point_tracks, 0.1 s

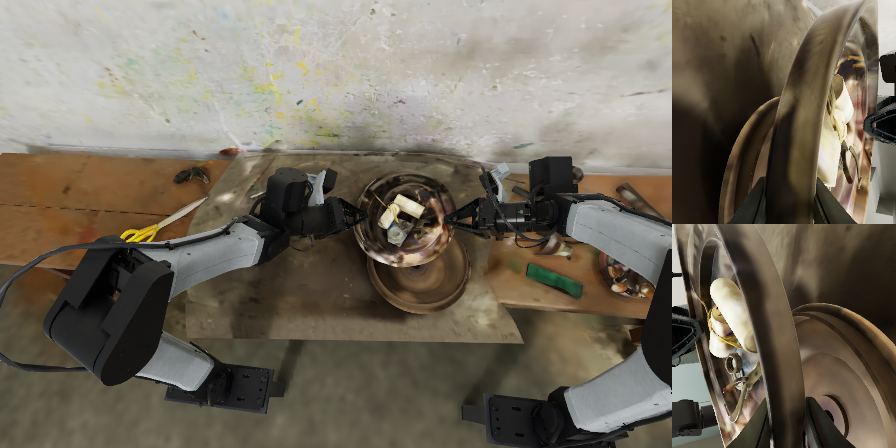R 241 -8 684, -81 4 58, 56 31 77, 17. L 48 -15 698, 86 -7 50, 47 -25 -85, 21. Camera 732, -8 -46 -88
0: (518.2, 217.3, 0.614)
1: (449.8, 217.3, 0.670)
2: (455.0, 222.9, 0.698)
10: (307.3, 220.5, 0.638)
11: (364.0, 214.1, 0.681)
12: (353.8, 219.3, 0.716)

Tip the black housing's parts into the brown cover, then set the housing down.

0: (529.1, 217.7, 0.598)
1: (459.2, 218.9, 0.659)
2: (461.9, 221.7, 0.675)
10: (314.0, 213.1, 0.627)
11: (368.5, 201.1, 0.674)
12: (363.4, 202.9, 0.692)
